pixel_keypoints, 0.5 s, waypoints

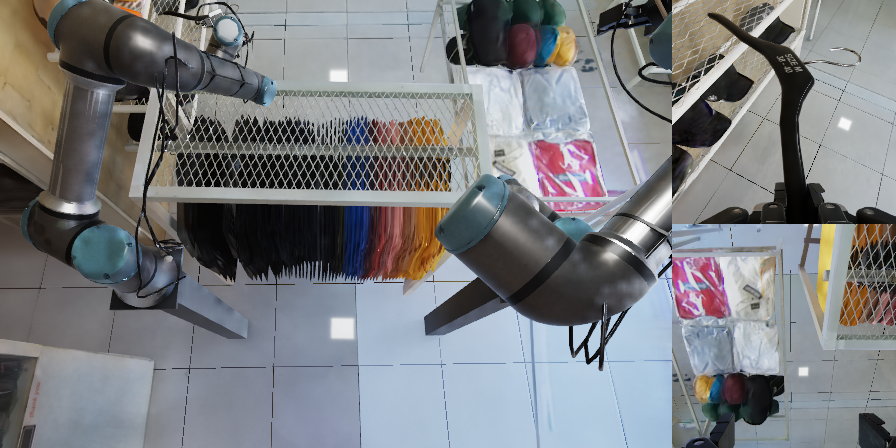R 554 -375 832, 0 -13 99, -100 -1 -1, 87. L -347 -573 1412, -21 -23 95, 89 -45 9, 18. Camera 1338, 0 -35 -94

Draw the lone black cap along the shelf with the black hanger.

L399215405416221410411221414
